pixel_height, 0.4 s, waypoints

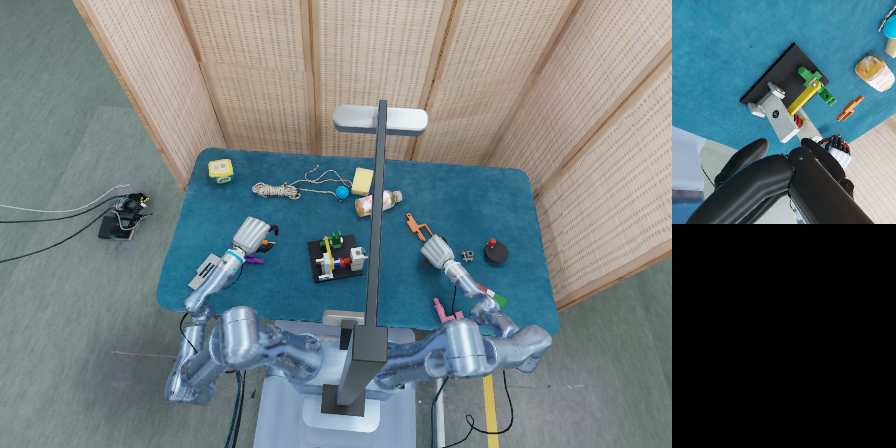R 379 1253 560, 9 98 16, -72 -4 70, 12, tips -28 100 105, -50 111 130, -52 87 95, -55 85 65, -70 83 53. L -178 1095 529, 66 75 7, 42 -44 80, 28, tips 21 100 116, 44 119 138, 38 76 82, 48 74 63, 62 70 51. Camera 1297, 2 88 47, 100 -2 0

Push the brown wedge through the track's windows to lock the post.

R410242122496508556488i500500500 L310232244498491443506t500500500i500500500l500500500
